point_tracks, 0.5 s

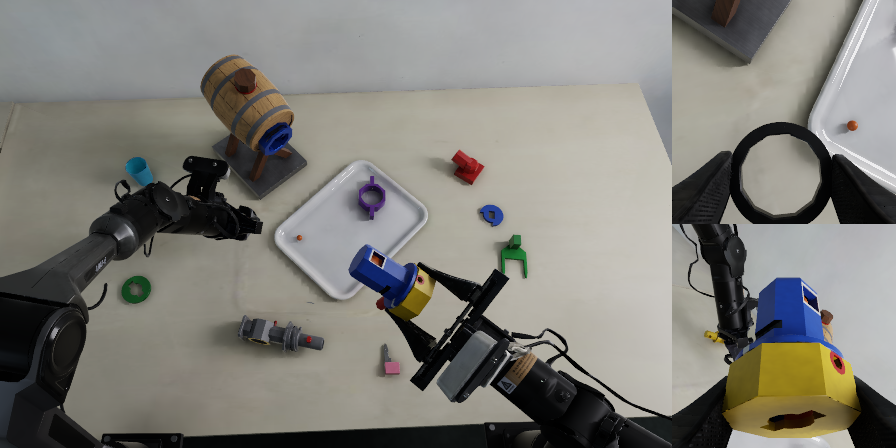R 92 83 591, -75 -57 34, 56 -82 -14, 62. L -171 -7 856, 35 4 94, 92 19 -35, 59. Camera 857, 0 -44 -90
0: (496.8, 358.5, 0.551)
1: (392.2, 319.5, 0.597)
2: (431.5, 265.6, 0.586)
10: (196.3, 215.8, 0.744)
11: (257.8, 224.1, 0.842)
12: (219.8, 215.8, 0.870)

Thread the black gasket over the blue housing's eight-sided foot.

0: (494.5, 358.2, 0.554)
1: (393.6, 316.2, 0.602)
2: (426.2, 270.5, 0.592)
10: (204.9, 213.2, 0.690)
11: (276.0, 219.9, 0.776)
12: (244.5, 217.5, 0.810)
